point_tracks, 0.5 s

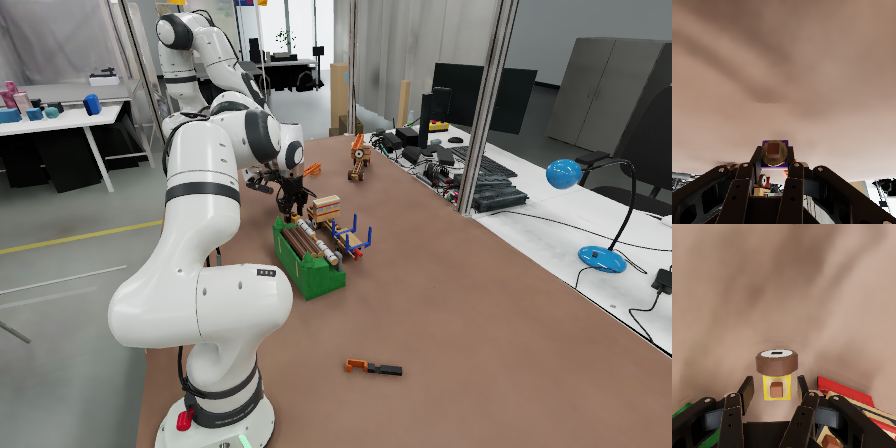R -158 -30 1271, -2 85 52, 63 -40 67, 56. L -226 -180 1495, 37 28 89, -86 -26 44, 31. Camera 716, 0 -85 -53
0: (292.8, 187.5, 1.208)
1: (287.1, 220.0, 1.246)
2: (301.3, 212.4, 1.296)
10: (271.1, 172.8, 1.388)
11: (281.0, 182.7, 1.506)
12: (290.1, 185.0, 1.484)

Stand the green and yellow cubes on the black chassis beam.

0: (292.8, 187.5, 1.208)
1: (291.0, 217.9, 1.259)
2: (297.6, 214.4, 1.283)
10: (270.9, 172.5, 1.388)
11: (283.6, 183.1, 1.499)
12: (287.1, 184.0, 1.491)
